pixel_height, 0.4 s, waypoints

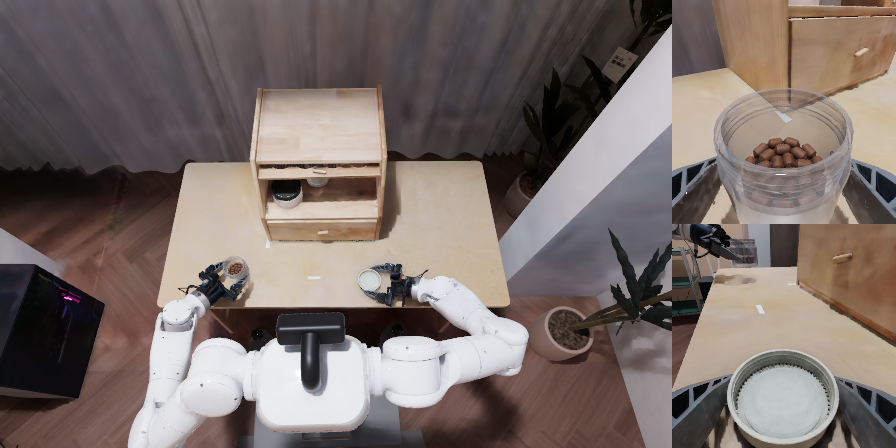R 105 1338 479, -89 36 27, 29 0 96, 78. L -346 1285 497, 51 40 76, 83 0 -56, 77. Camera 1350, -1 89 46, 100 1 0

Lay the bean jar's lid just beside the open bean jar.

R370281012500500500459 L220272054500482499459
